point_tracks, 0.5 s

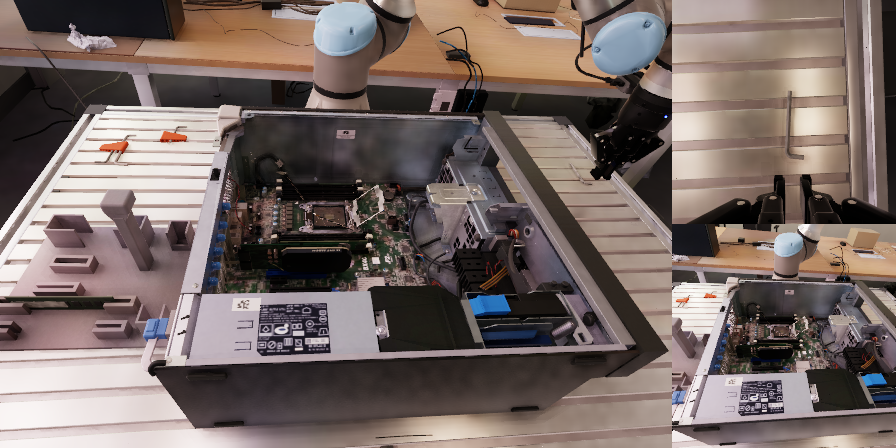R 535 -105 753, -7 69 72, 100 3 7, 15. Camera 484, 7 -68 -73
0: (642.5, 118.2, 0.666)
1: (594.6, 171.3, 0.751)
2: (611.4, 172.0, 0.754)

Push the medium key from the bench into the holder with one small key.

0: (620.3, 121.3, 0.710)
1: (577.6, 171.0, 0.796)
2: (593.3, 172.0, 0.798)
